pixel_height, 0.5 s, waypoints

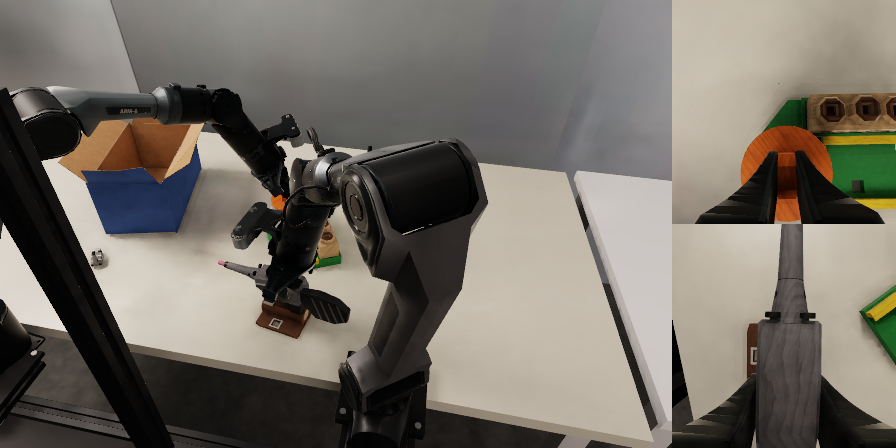R -76 553 509, -23 97 9, 37 0 93, 34. L -88 529 737, 47 87 14, 28 0 -96, 12. Camera 630, 1 64 77, 100 -1 0

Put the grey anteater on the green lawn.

R286283080499501500466 L289192098499500500488
